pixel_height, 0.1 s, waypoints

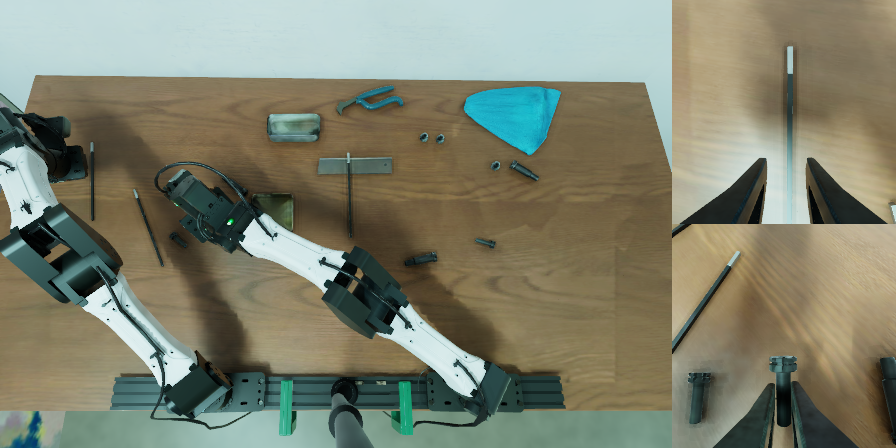R -286 853 339, -54 71 45, 64 0 77, 9. L -562 845 433, -11 91 41, 98 3 20, 25. Camera 909, 2 94 34, 100 -2 0

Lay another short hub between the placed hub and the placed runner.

R200212040499499499491 L082173042500499500501
